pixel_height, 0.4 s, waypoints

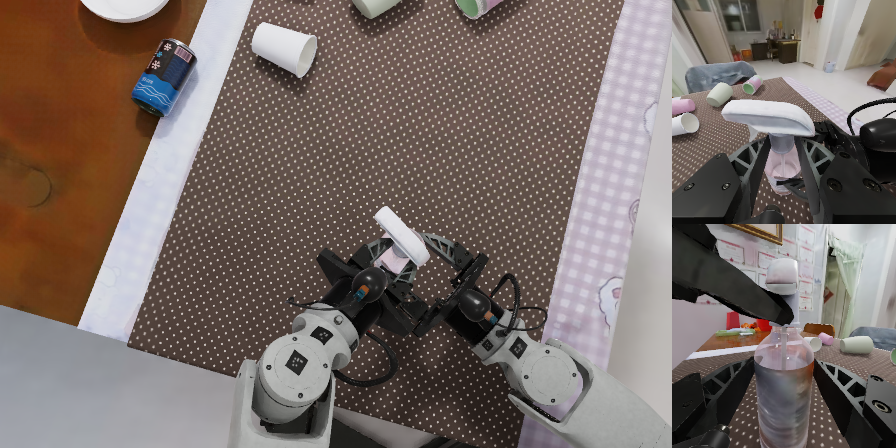R 88 946 148, -74 -1 67, 67 0 74, 64. L 88 891 144, 57 47 67, 76 1 -65, 31. Camera 1068, 0 98 19, 100 0 0

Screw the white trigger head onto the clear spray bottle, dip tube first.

R400251122499481500460 L403248170500510500469
